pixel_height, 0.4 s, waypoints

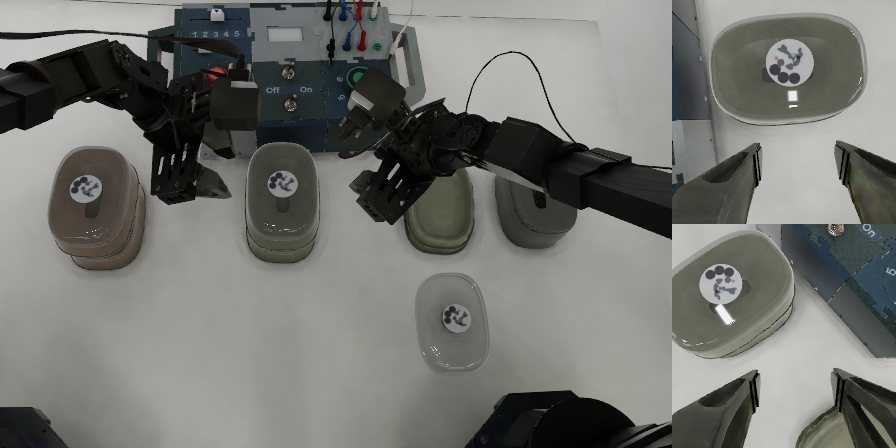R 95 629 343, -41 85 32, 56 -4 83, 47. L -84 639 339, 46 89 -3, -3 -2 -100, 48. Camera 767, 8 92 40, 100 -8 0

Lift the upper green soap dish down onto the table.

R344174127500440515499 L224173128500500500501
